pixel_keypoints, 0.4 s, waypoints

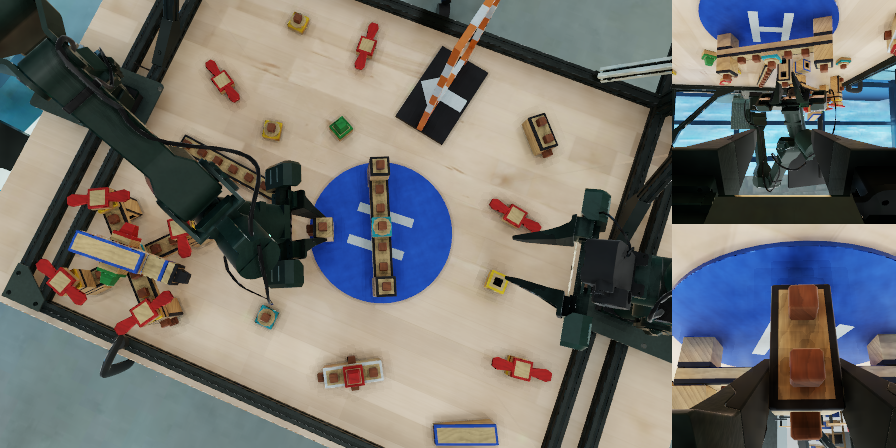R -25 8 705, 71 9 70, -4 -99 16, 31. L 234 45 561, -85 -13 51, -24 96 -15, 49. Camera 766, -1 -15 -99

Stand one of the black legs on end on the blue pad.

R423499514485527514484490511 L786566512673569517684499515
